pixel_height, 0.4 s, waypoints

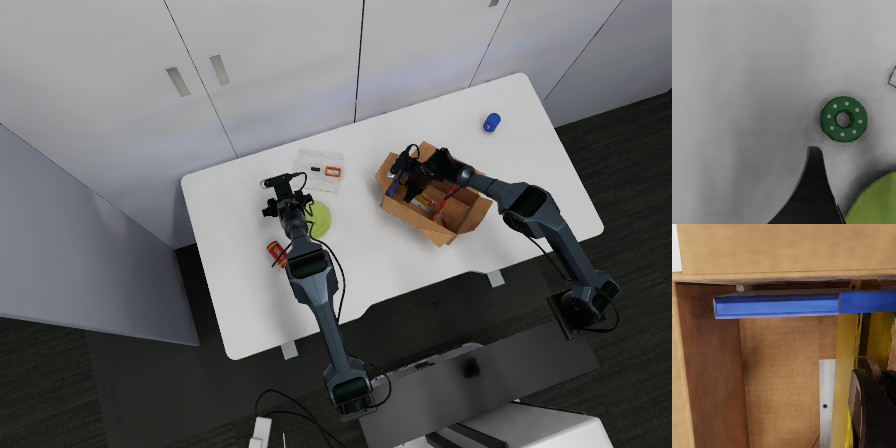R 223 1367 514, -14 98 10, 52 -1 85, 9. L -151 1387 477, -17 86 47, 94 1 34, 53. Camera 1455, 0 96 28, 100 0 0

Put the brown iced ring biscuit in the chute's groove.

R411187086500500500512 L285200068500500500501
